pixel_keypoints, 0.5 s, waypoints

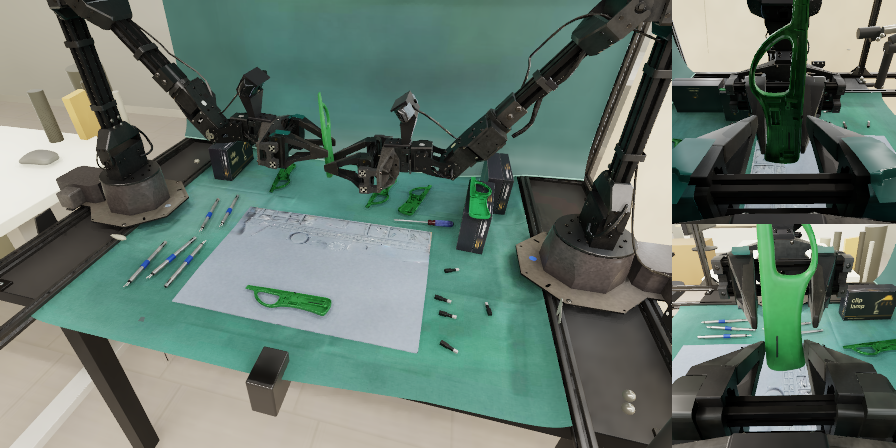R -1 -116 726, -96 -7 27, 26 -55 79, 34. L -23 -142 716, 97 18 -19, -25 55 -80, 44. Camera 493, -1 -82 -57

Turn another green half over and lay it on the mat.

R564409499497414504502399493 L426370499484390511491377487
